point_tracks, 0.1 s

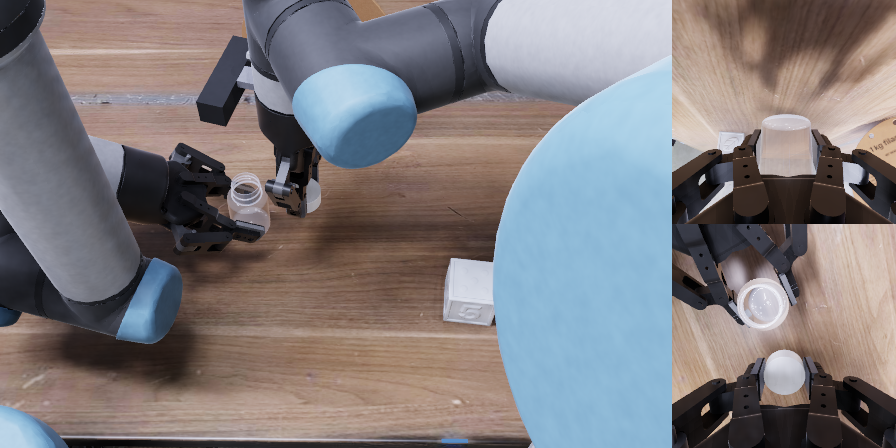R -36 -38 768, 0 56 83, 28 -79 54, 34. L -102 -13 803, 81 21 55, -17 -82 55, 41. Camera 722, 0 -56 -83
0: (297.2, 111.8, 0.668)
1: (294.4, 208.2, 0.753)
2: (309.8, 170.0, 0.782)
10: (144.1, 188.0, 0.738)
11: (243.4, 191.3, 0.820)
12: (248.6, 235.2, 0.786)

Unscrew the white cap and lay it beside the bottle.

0: (304.5, 131.8, 0.689)
1: (305.9, 211.5, 0.783)
2: (311.2, 197.2, 0.794)
10: (145.5, 193.7, 0.744)
11: (245.7, 210.6, 0.815)
12: (247.5, 226.0, 0.803)
